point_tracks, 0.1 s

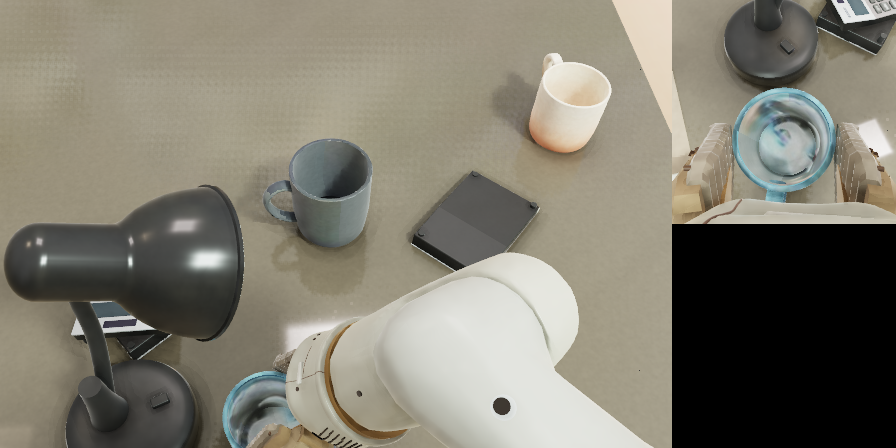R -58 172 595, -55 37 75, 28 -77 58, 83. Camera 671, 0 -59 -81
0: (346.6, 393.5, 0.505)
1: (250.7, 473.7, 0.565)
2: (289.2, 365.8, 0.624)

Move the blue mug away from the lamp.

0: (348.8, 391.6, 0.497)
1: (258.8, 446.3, 0.571)
2: (282.9, 381.2, 0.606)
